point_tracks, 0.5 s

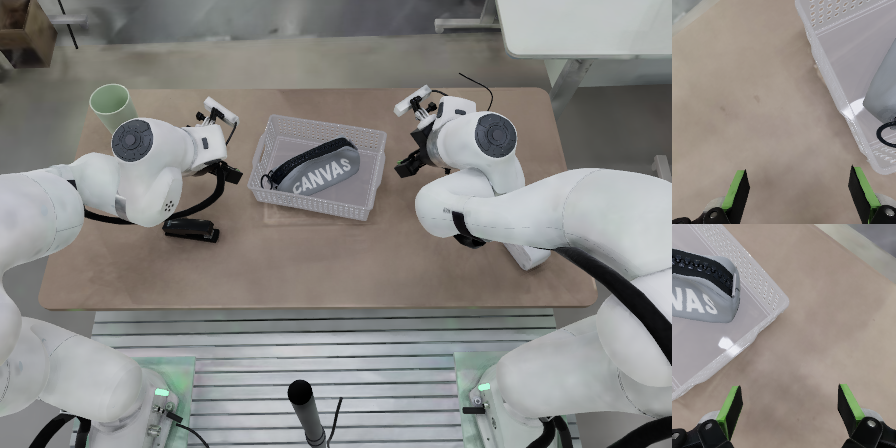R 175 -155 1131, -21 -6 97, 77 -62 13, 84. L -258 -130 1148, 17 1 99, 86 50 -15, 84. Camera 1063, 0 -45 -89
0: (438.6, 148.7, 1.014)
1: (398.1, 167.5, 1.124)
2: (434.0, 138.9, 1.138)
10: (196.4, 157.9, 1.029)
11: (239.2, 176.7, 1.140)
12: (200.7, 154.2, 1.155)

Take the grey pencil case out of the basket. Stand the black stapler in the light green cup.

0: (426.3, 140.7, 0.999)
1: (385.6, 160.9, 1.108)
2: (423.6, 134.8, 1.125)
10: (183.9, 157.4, 1.009)
11: (224.9, 172.9, 1.119)
12: (196.1, 158.8, 1.133)
